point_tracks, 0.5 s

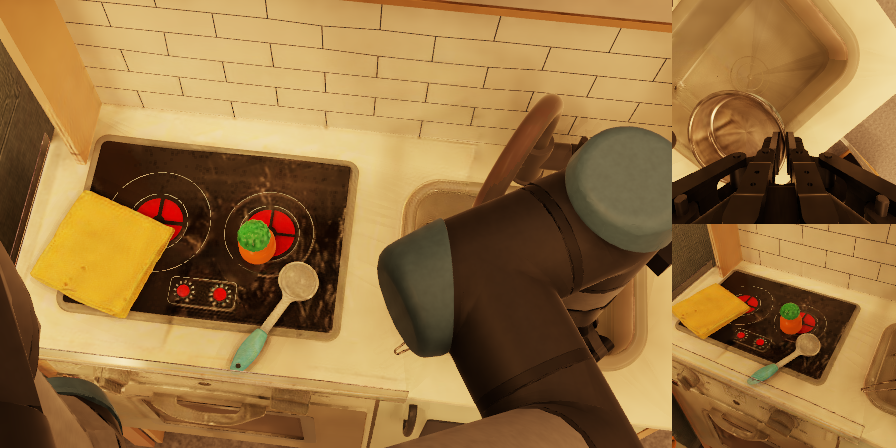R 175 90 811, -2 40 92, 63 72 -30, 6. Camera 909, 0 -38 -92
0: (564.2, 278.8, 0.701)
1: (521.0, 313.4, 0.815)
2: (541.4, 335.5, 0.807)

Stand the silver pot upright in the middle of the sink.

0: (617.9, 268.6, 0.770)
1: (564.6, 290.8, 0.887)
2: (578.7, 306.3, 0.883)
